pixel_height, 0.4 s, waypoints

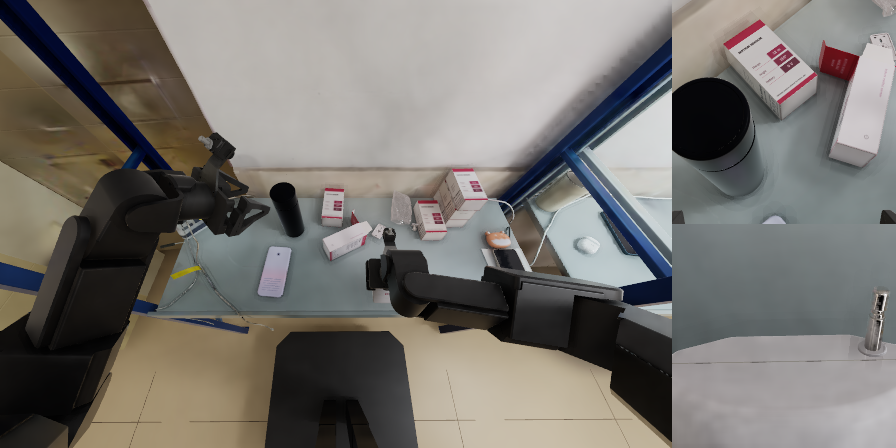R 125 550 159, -2 99 13, 100 2 -1, 61. L -157 330 249, 52 67 53, 71 0 -70, 69. Base. Camera 627, 0 86 51, 100 0 0

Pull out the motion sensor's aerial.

R375246149555484506459 L253197302501499498501 B500500500
